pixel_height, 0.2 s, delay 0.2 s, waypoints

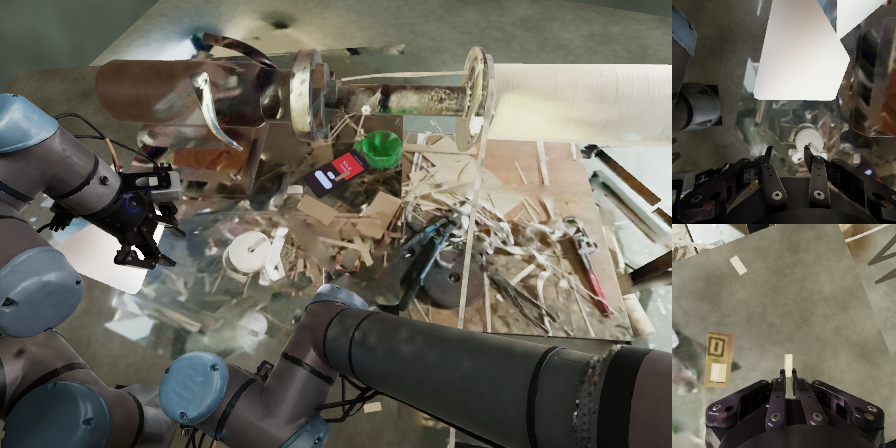R -191 746 38, 0 100 0, -46 0 -89, 12. L -330 570 278, 17 98 -3, 14 0 99, 51. Camera 759, -6 87 48, 100 7 0

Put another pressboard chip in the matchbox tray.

R259399039500501500499 L173247190500501500499
